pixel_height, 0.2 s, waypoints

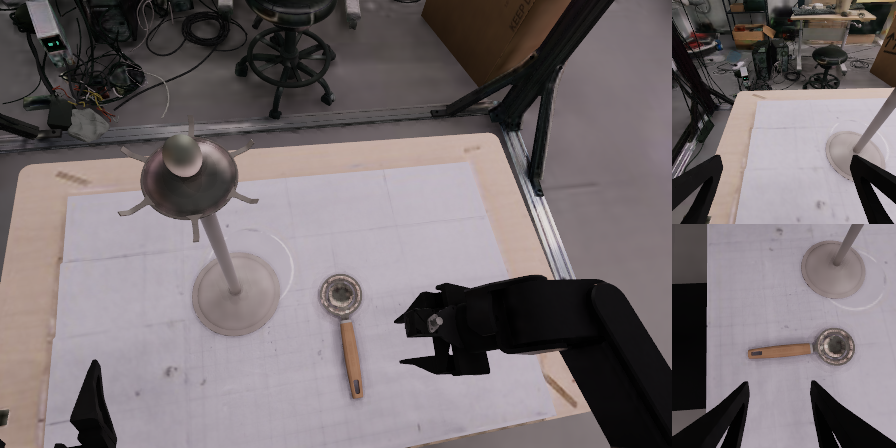R 160 539 94, -58 81 -3, -8 -2 100, 48. L -235 464 34, -16 36 92, 99 2 16, 99. Camera 711, 11 90 43, 99 -12 0

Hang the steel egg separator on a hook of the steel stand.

R396335156501472487501
